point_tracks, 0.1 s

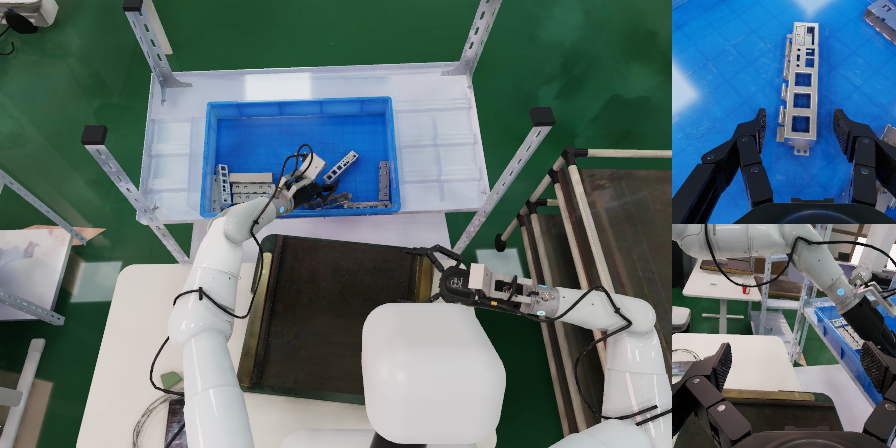R 130 106 881, -97 -15 20, 21 -93 30, 99. L -20 -137 1229, 48 -35 81, 77 61 -19, 55. Camera 1363, -1 -48 -88
0: (458.2, 285.8, 0.857)
1: (393.9, 303.6, 0.863)
2: (403.3, 248.1, 0.899)
10: (307.0, 187.9, 1.132)
11: (339.2, 184.1, 1.222)
12: (319.3, 168.6, 1.236)

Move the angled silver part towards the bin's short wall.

10: (307.3, 189.2, 1.139)
11: (339.3, 185.3, 1.228)
12: (319.4, 170.0, 1.243)
